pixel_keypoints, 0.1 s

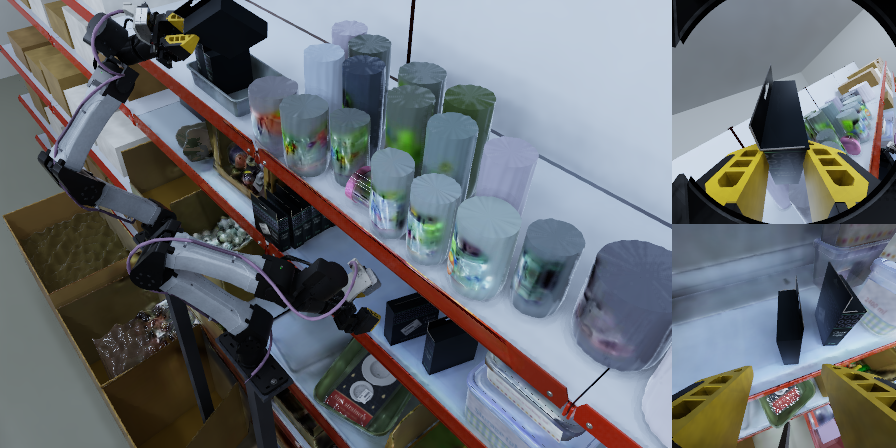R 71 179 1258, 77 17 61, 37 65 -66, 67. L -293 -400 1182, 90 -13 -41, 1 96 -29, 31. Camera 1118, 0 -75 -67

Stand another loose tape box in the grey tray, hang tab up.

R490618502524604504541650498 L312236519365216559364207555
